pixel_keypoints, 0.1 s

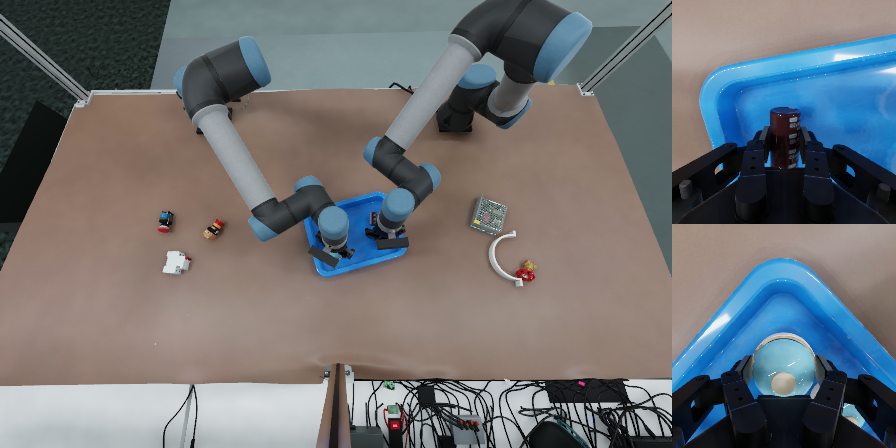R -2 93 918, 1 34 94, -87 -46 18, 62. L 162 47 923, 2 35 94, -100 9 -2, 28. Camera 938, -2 -34 -94

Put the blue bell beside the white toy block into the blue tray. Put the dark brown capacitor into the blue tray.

R499526510504544513495536505 L550504513542521512548520512
